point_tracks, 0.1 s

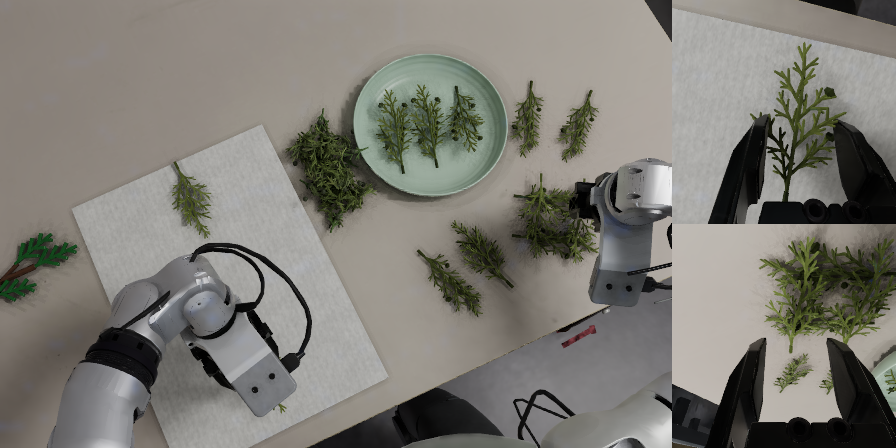R 301 -15 907, 2 10 99, -100 -9 3, 40. L -89 165 864, 26 59 76, -82 55 -14, 42. Camera 926, 0 -29 -96
0: (629.5, 197.5, 0.788)
1: (618.9, 213.4, 0.906)
2: (567.3, 208.7, 0.908)
10: (214.7, 318.8, 0.772)
11: (232.5, 388.6, 0.860)
12: (279.1, 356.7, 0.868)

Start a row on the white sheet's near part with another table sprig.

0: (629.5, 197.4, 0.788)
1: (618.6, 213.3, 0.906)
2: (567.5, 208.6, 0.908)
10: (203.5, 326.2, 0.774)
11: (236.8, 386.7, 0.862)
12: (252.3, 377.0, 0.865)
